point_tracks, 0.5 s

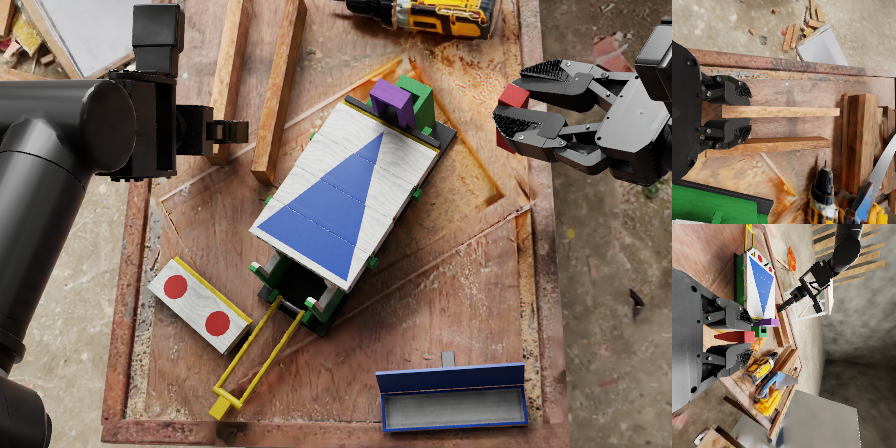R 177 -122 748, -67 -30 68, 55 -82 18, 22. L -150 -116 951, 19 -10 98, 98 5 -19, 21. Camera 849, -17 -33 -93
0: (627.3, 126.4, 0.666)
1: (503.9, 117.7, 0.744)
2: (525.2, 84.6, 0.751)
10: (180.2, 130.5, 0.834)
11: (233.1, 132.7, 0.947)
12: (202.3, 131.9, 0.955)

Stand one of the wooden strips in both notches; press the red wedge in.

0: (627.1, 126.5, 0.666)
1: (507.8, 111.4, 0.745)
2: (520.9, 91.1, 0.750)
10: (153.7, 106.9, 0.774)
11: (210.0, 112.4, 0.887)
12: (190.1, 111.0, 0.893)
